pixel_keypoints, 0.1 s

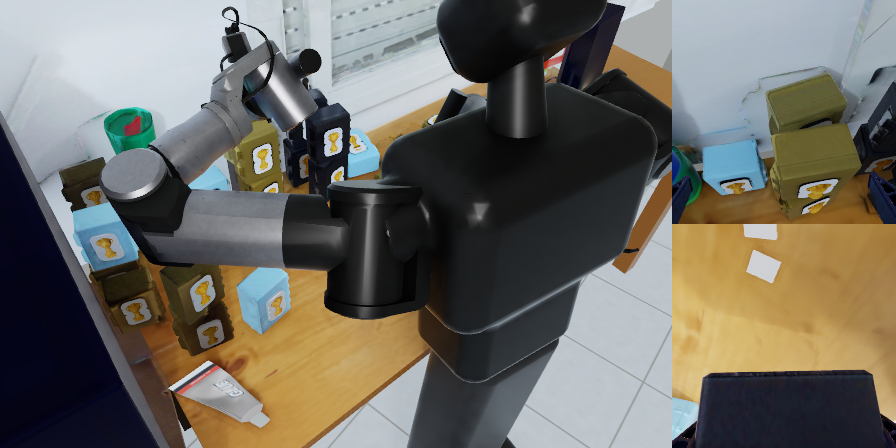R 158 32 1174, -35 78 51, 84 51 -19, 90. L -183 -231 1078, -35 -15 93, 90 -31 29, 102. Camera 992, 0 -68 -73

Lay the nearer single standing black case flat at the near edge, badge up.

R606468519567526508593553502 L419316500436309501374333499
